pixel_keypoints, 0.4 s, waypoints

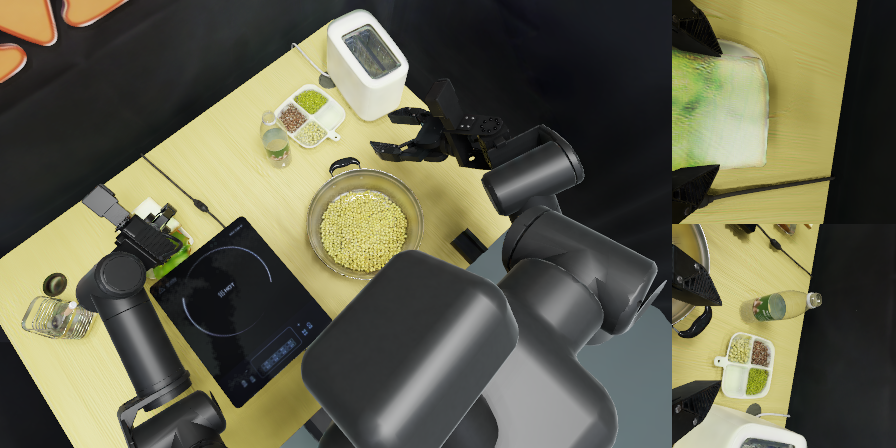R 99 -197 838, -70 -24 68, 52 -82 25, 72. L -433 9 933, -39 -10 91, 64 -74 20, 98. Camera 984, 0 -29 -96

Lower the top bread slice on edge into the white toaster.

R560349467503369459512340455 L333515465350456447307496458
